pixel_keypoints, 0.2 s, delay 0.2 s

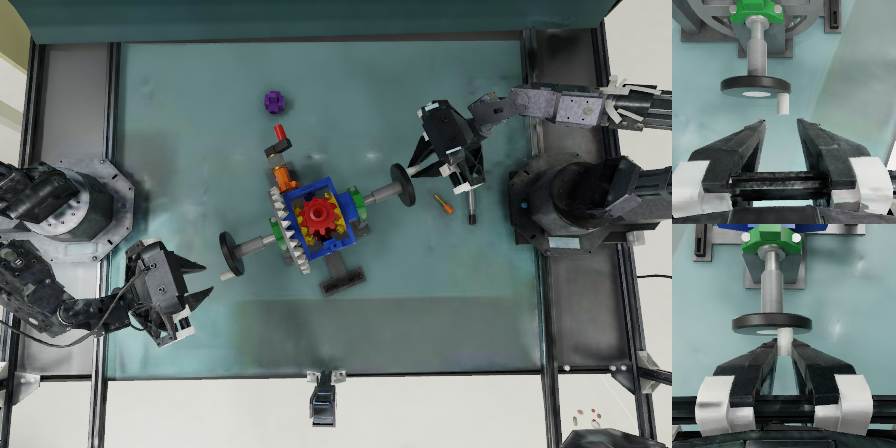R 142 -98 703, -57 36 74, -39 -91 14, 12. L -217 91 648, 52 -10 85, 40 91 -14, 30. Camera 797, 2 -16 -99

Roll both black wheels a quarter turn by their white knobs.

R636364500583427501577407500 L300613509373602509364565507
